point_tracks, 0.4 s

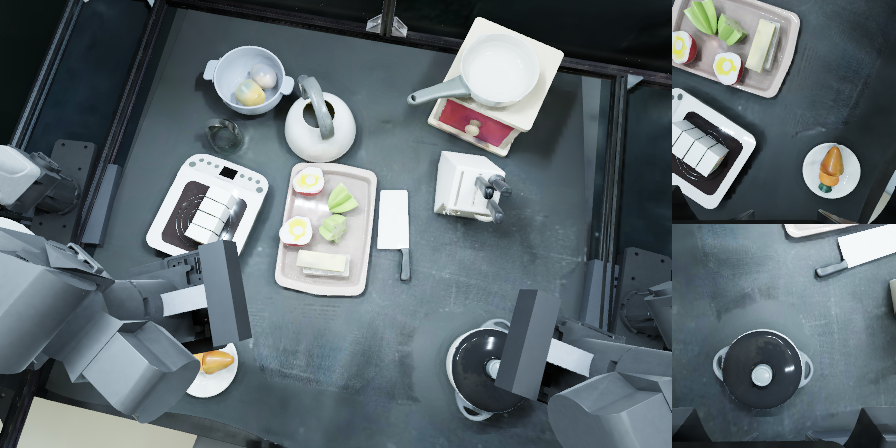R 261 167 508, -24 13 96, 34 -92 20, 39. L -194 105 523, 26 12 96, 20 96 -17, 52. Camera 712, -1 -24 -97
0: (653.6, 390.7, 0.393)
1: (551.3, 390.6, 0.502)
2: (563.1, 341.4, 0.515)
10: (98.6, 320.2, 0.408)
11: (180.7, 340.5, 0.517)
12: (172.4, 281.2, 0.529)

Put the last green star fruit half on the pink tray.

0: (653.5, 390.8, 0.393)
1: (551.1, 390.9, 0.502)
2: (563.0, 341.1, 0.514)
10: (80.3, 320.8, 0.406)
11: (165.0, 348.6, 0.511)
12: (162.0, 287.8, 0.527)
